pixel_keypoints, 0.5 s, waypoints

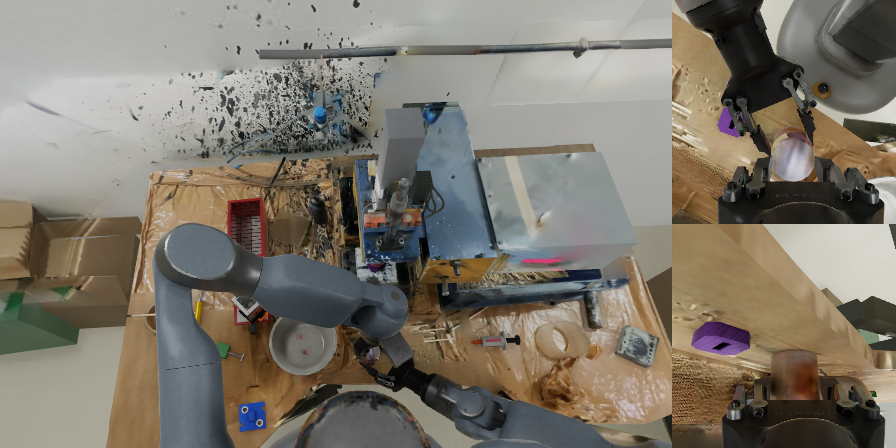R 82 331 1136, -73 -23 65, -57 72 -39, 52. L 82 303 1085, -1 48 88, -85 46 -26, 46. Camera 1187, 1 -47 -88

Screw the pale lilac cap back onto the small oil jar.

R571727500536687493528703507 L538670507530691512537685501
